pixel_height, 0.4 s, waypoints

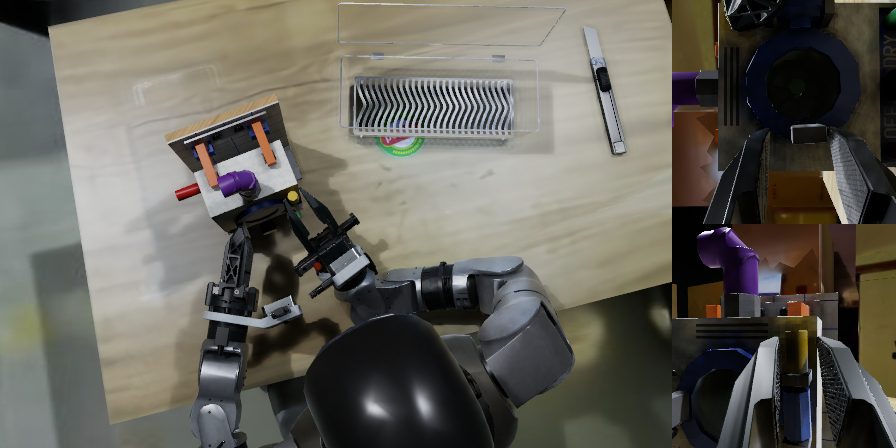R -49 793 163, -51 -50 70, 81 0 59, 19. L -116 827 123, 12 1 99, 0 100 -1, 31. Camera 931, 0 99 17, 100 0 0

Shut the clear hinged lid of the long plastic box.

R305215130500500501499 L242258099500500500501
